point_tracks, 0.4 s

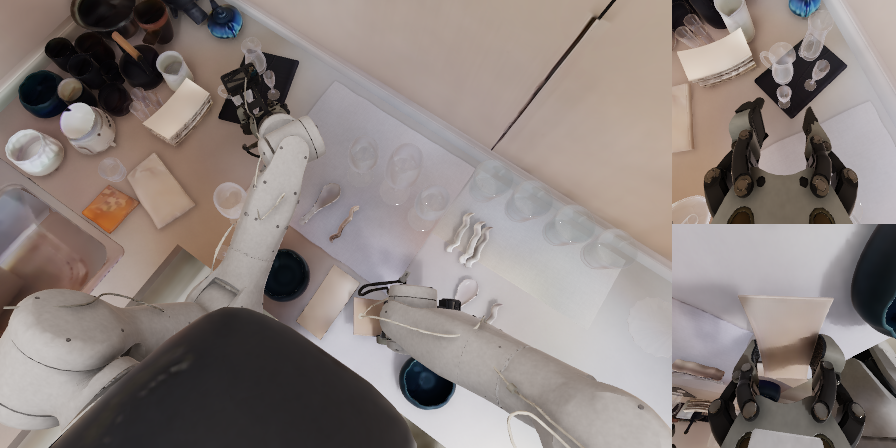R 118 204 904, 1 22 97, -8 97 -22, 75. L -170 -250 931, -39 -48 79, 87 -48 13, 49. Camera 955, 0 -26 -97
0: (399.0, 319.6, 0.788)
1: (392.4, 297.4, 0.915)
2: (390.0, 342.7, 0.894)
10: (273.3, 126.2, 0.836)
11: (272.5, 103.2, 0.936)
12: (244.6, 117.3, 0.927)

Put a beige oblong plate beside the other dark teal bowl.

0: (403.5, 319.7, 0.764)
1: (395.9, 300.1, 0.890)
2: (393.9, 339.6, 0.873)
10: (273.3, 126.4, 0.836)
11: (272.5, 103.4, 0.936)
12: (244.8, 117.3, 0.927)
